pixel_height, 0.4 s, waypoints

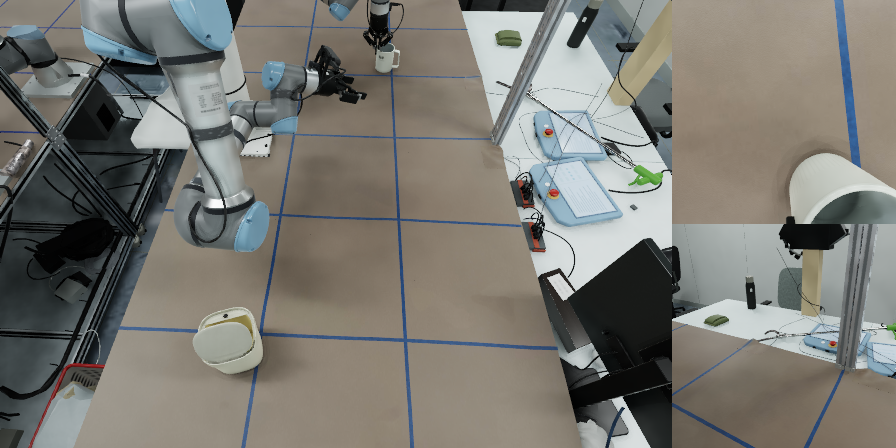R 66 742 1027, 82 42 38, 42 0 -91, 88. L 171 934 1556, 2 100 0, 99 -2 -16, 6. Camera 1020, -1 83 56, 100 1 0

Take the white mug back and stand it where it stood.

L377052083500500500494
